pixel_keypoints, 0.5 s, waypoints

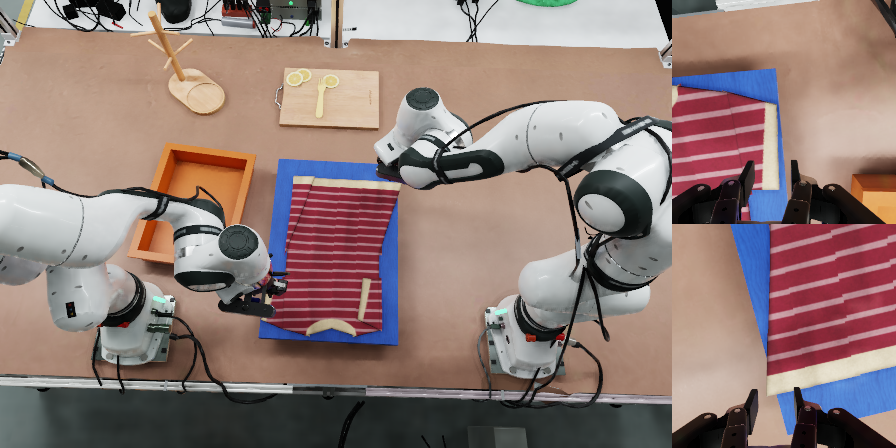R 176 -130 1303, -2 40 92, -96 -25 9, 38. L -185 171 1165, -2 40 92, -99 -13 3, 38. Camera 1282, 2 -40 -92

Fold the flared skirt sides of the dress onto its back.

R568415533571450530554443530 L425589541418607537442610538
